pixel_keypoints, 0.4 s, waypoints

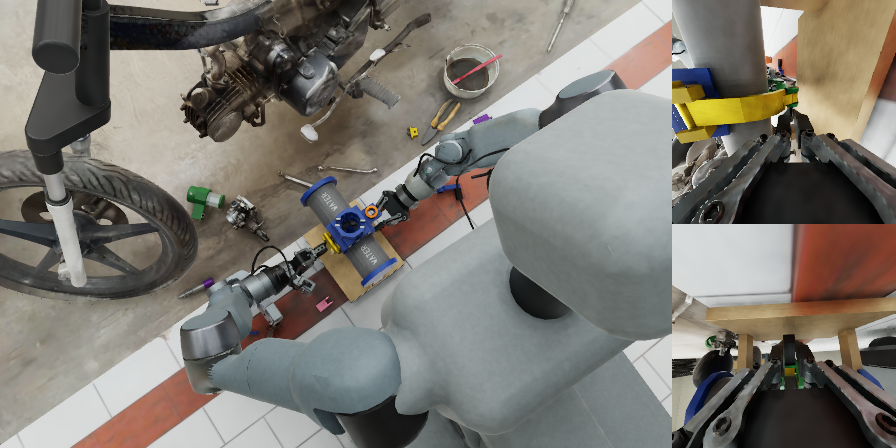R 78 18 1367, -69 62 38, 58 78 -23, 16. L -11 47 1333, 79 -49 38, -19 40 90, 6. Camera 1376, 0 -25 -97

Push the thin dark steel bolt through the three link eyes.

R565466500528505499533515501 L456566501495534507498524492
